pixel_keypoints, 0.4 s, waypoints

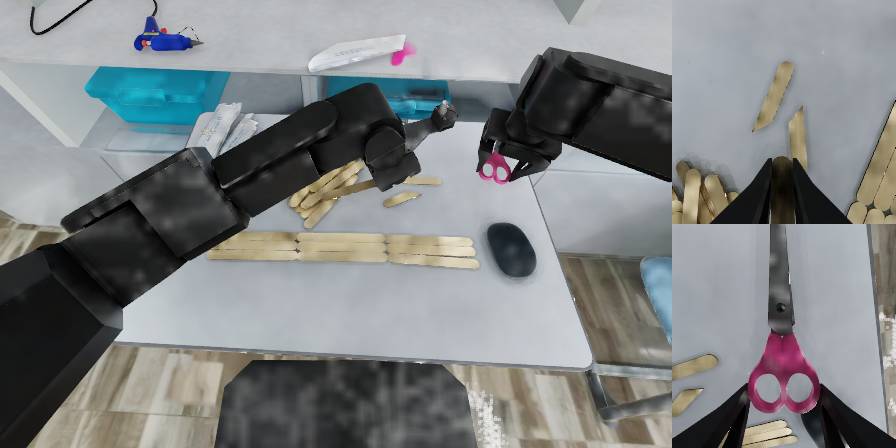R 277 -93 514, 0 50 86, 92 34 -20, 52. L 105 -83 511, 39 25 89, 34 85 -39, 15. Base. Camera 461, 0 -50 -86

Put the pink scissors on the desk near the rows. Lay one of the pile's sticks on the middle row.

R700334500650415492669423508 L560420449582486447575463450 B500500500
